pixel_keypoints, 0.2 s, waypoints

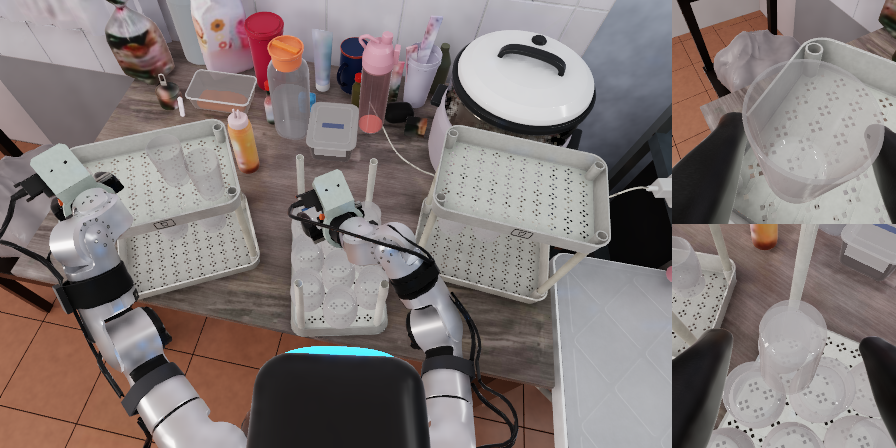R -26 -27 788, -39 -34 86, 89 -38 25, 63. L -401 -55 678, -62 -30 72, 71 -60 37, 58. Camera 907, 2 -51 -86

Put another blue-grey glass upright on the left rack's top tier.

R507514555461493548503467548 L272492524271445516236477525
